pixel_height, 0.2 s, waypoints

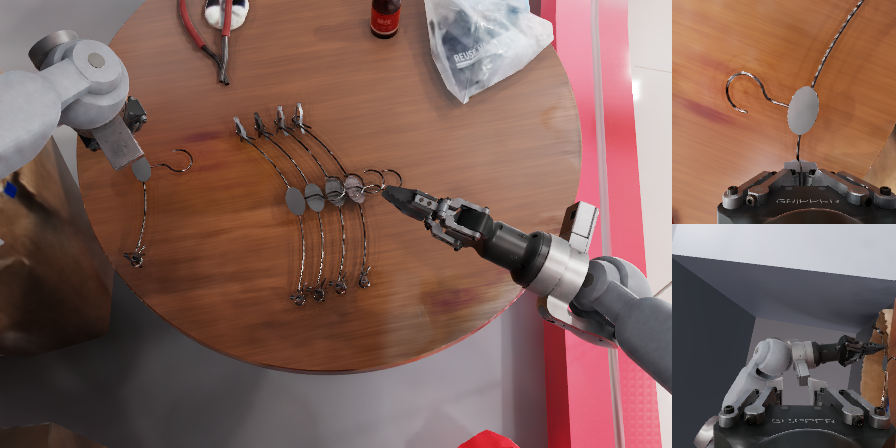R 69 820 395, -90 -19 38, -12 97 21, 25. L -314 993 568, -8 95 31, -84 9 -53, 2. Camera 1036, 0 92 40, 100 0 0

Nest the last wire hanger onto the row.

R393193216500500500501 L122121092501501499498
